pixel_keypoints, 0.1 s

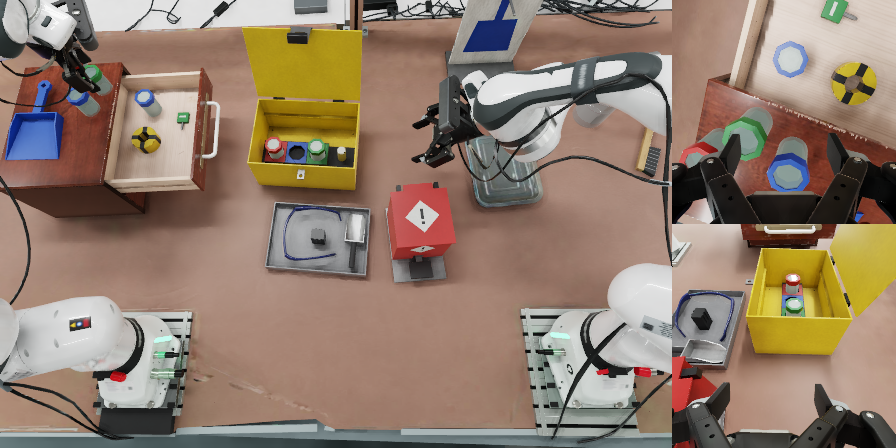R 188 -194 973, -66 18 73, 9 -95 31, 88. L -556 -337 912, 2 19 98, 36 91 -18, 76. Camera 1038, -5 -32 -95

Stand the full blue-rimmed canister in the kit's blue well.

R621355500576409501578354499 L237225542273306530270252539
